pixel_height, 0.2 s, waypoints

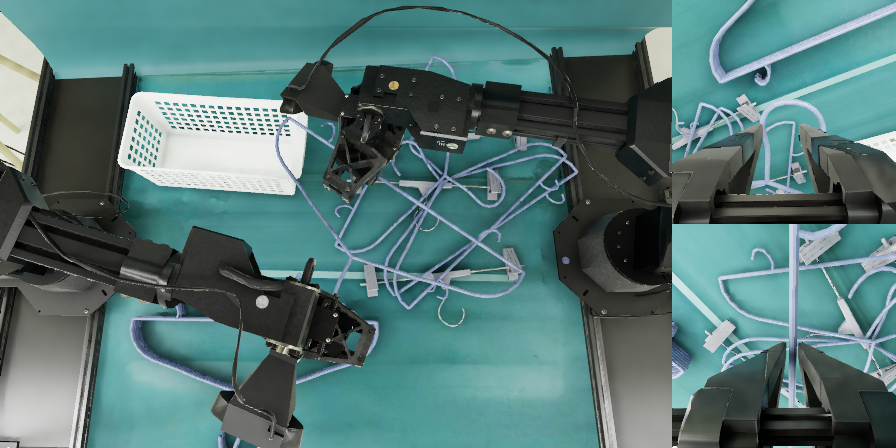R 40 617 246, 2 100 0, 59 -1 81, 3. L -42 566 25, -2 100 2, -93 -3 37, 23. Camera 799, -1 97 26, 100 1 0

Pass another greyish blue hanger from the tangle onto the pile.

R361179187500498501497 L316311238500500498501
